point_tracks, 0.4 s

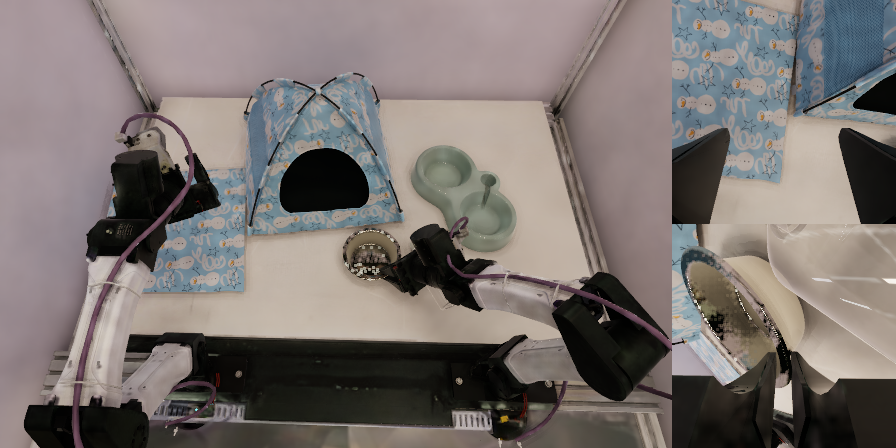R 116 104 982, -36 -7 93, 45 86 24, 11. L -277 -56 849, -3 -44 90, 95 -28 -11, 89. Camera 945, -1 -50 -87
0: (417.9, 281.9, 0.870)
1: (385.9, 265.4, 0.978)
2: (391.9, 277.2, 0.986)
10: (171.0, 221.8, 0.741)
11: (216.6, 186.4, 0.843)
12: (164.1, 202.7, 0.854)

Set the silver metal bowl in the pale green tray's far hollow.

0: (429.0, 262.4, 0.793)
1: (394.6, 251.4, 0.903)
2: (399.0, 259.7, 0.907)
10: (171.0, 221.8, 0.741)
11: (216.6, 186.3, 0.843)
12: (164.1, 202.7, 0.854)
